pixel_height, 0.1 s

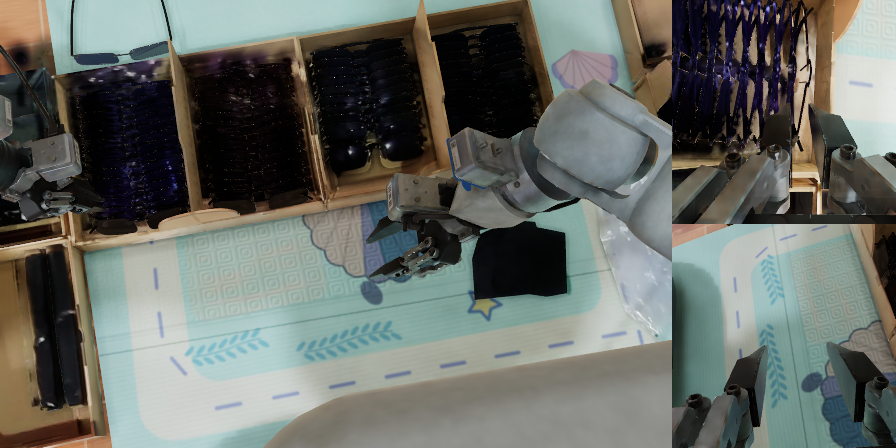R 44 989 180, -61 76 -22, -8 22 97, 42. L -292 1086 263, 50 87 -5, 23 -19 -95, 12. Camera 1171, 0 98 21, 100 0 0

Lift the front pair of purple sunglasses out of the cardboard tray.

R371259179497491499499 L098206080496509502499
